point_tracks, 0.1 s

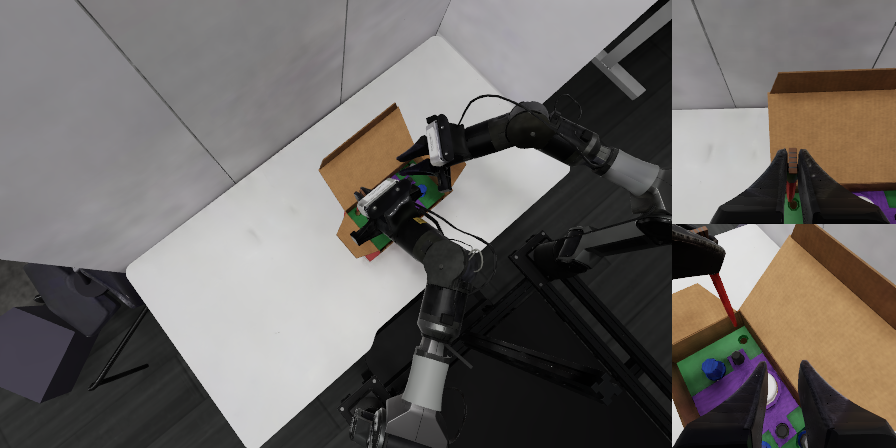R 138 -118 671, -77 19 60, -10 -98 18, 22. L 51 -52 630, -52 -50 69, 78 -61 14, 7. Camera 948, 1 -20 -98
0: (465.7, 144.5, 0.598)
1: (406.7, 174.6, 0.667)
2: (403.8, 154.8, 0.675)
10: (405.5, 228.9, 0.547)
11: (368.7, 191.7, 0.632)
12: (357.4, 200.5, 0.628)

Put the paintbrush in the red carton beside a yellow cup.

0: (465.8, 144.5, 0.598)
1: (406.7, 174.7, 0.667)
2: (403.8, 154.7, 0.675)
10: (405.5, 230.3, 0.557)
11: (368.3, 193.4, 0.640)
12: (360.2, 199.7, 0.637)
